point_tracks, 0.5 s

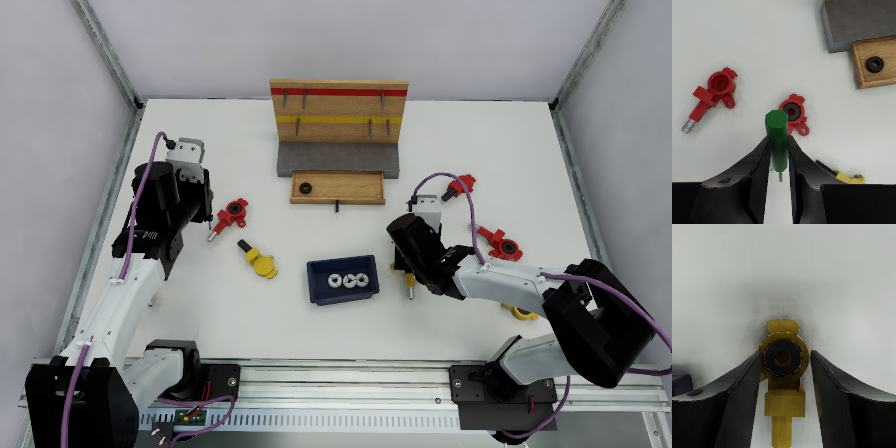R 163 61 1000, -1 -29 96, 100 1 1, 40. L -260 -61 913, 13 -53 84, 99 14 -7, 15. Camera 938, 0 -50 -87
0: (421.1, 273.7, 0.885)
1: (397.3, 252.1, 1.000)
2: (424.7, 252.3, 1.000)
10: (180.3, 225.3, 0.813)
11: (214.0, 194.5, 0.912)
12: (197.1, 192.2, 0.915)

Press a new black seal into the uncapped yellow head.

0: (424.5, 255.7, 0.856)
1: (400.0, 248.4, 0.976)
2: (426.9, 248.3, 0.976)
10: (180.4, 225.3, 0.813)
11: (210.5, 194.1, 0.913)
12: (200.8, 192.7, 0.914)
